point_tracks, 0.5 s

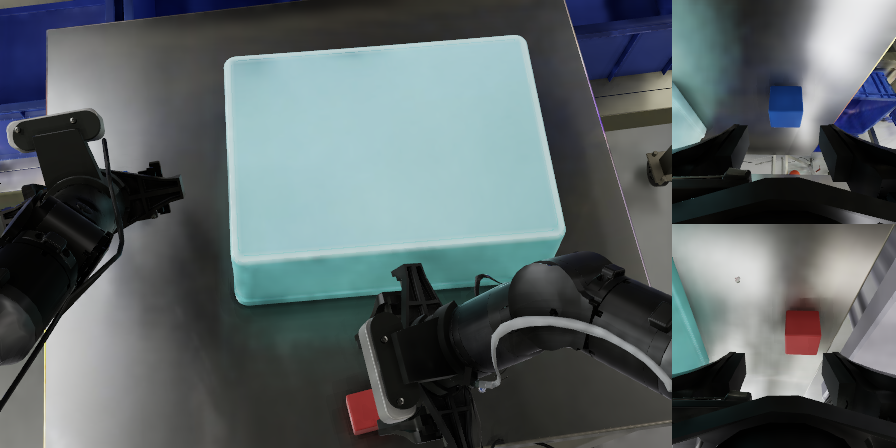R 38 142 700, -52 40 75, 23 92 -33, 65. L -228 -37 782, -11 -23 97, -98 19 -7, 65. Camera 763, 0 -38 -92
0: (464.0, 344.0, 0.610)
1: (366.9, 336.7, 0.714)
2: (390.3, 429.0, 0.686)
10: (85.6, 212.8, 0.666)
11: (67.2, 195.0, 0.779)
12: (151.1, 179.4, 0.785)

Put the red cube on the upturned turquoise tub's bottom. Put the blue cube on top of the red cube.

0: (466.7, 353.7, 0.600)
1: (364.9, 352.1, 0.702)
2: (391.8, 446.3, 0.671)
10: (80.1, 209.3, 0.655)
11: (60.4, 188.6, 0.767)
12: (146.6, 172.9, 0.773)
